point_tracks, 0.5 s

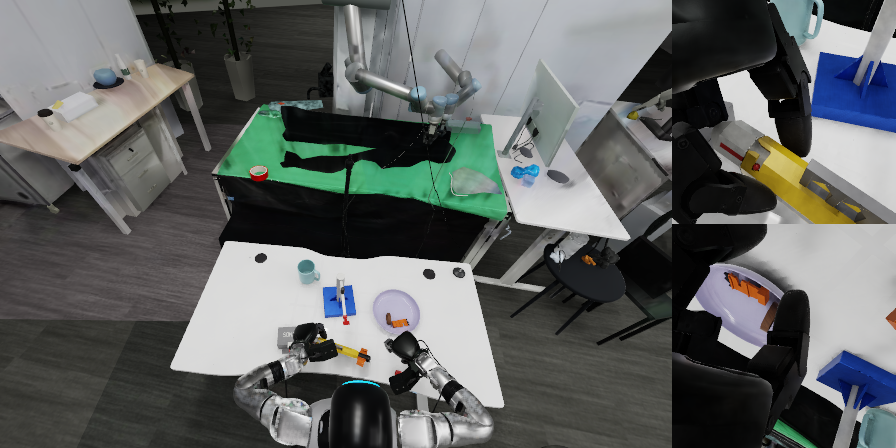R 215 465 1028, -4 60 80, -77 -53 36, 38, tips -10 60 132, -9 107 130, -48 45 62. L -50 432 1056, 38 62 69, -23 78 -58, 27, tips 5 -71 131, 6 -103 130, -40 -46 63. Camera 1163, 2 -66 -75
0: (404.3, 346.3, 0.932)
1: (403.5, 360.9, 1.018)
2: (389.8, 349.6, 1.039)
3: (-0.010, 0.060, 0.132)
4: (-0.009, 0.107, 0.130)
5: (-0.048, 0.045, 0.062)
10: (307.7, 330.6, 0.973)
11: (320.6, 349.4, 1.042)
12: (324.0, 336.2, 1.070)
13: (0.005, -0.071, 0.131)
14: (0.006, -0.103, 0.130)
15: (-0.040, -0.046, 0.063)

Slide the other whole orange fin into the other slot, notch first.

0: (425.3, 349.9, 0.963)
1: (422.8, 367.5, 1.040)
2: (410.2, 351.9, 1.072)
3: (-0.010, 0.061, 0.132)
10: (308.2, 323.0, 0.990)
11: (320.0, 345.6, 1.045)
12: (321.5, 340.5, 1.060)
